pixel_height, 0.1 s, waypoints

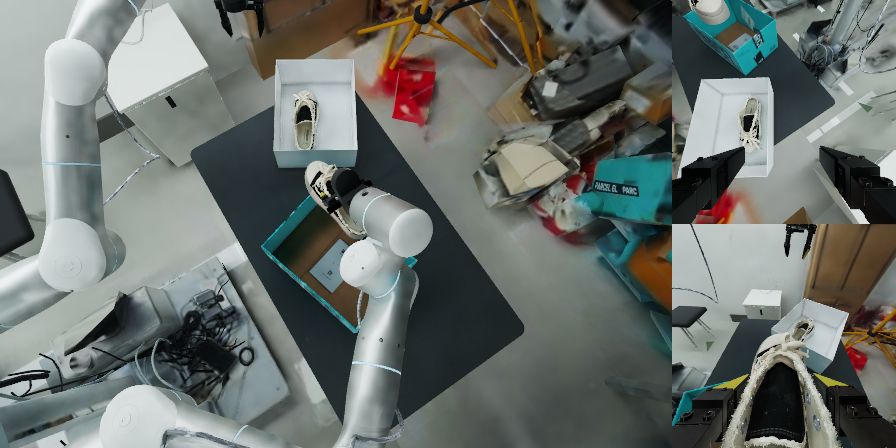R 3 967 364, -39 75 53, 81 1 59, 69. L -269 934 853, -1 96 -28, -100 0 0, 84. Camera 1309, 0 96 26, 100 0 0

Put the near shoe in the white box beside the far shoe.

R345168323498511500459 L246032375500500500501
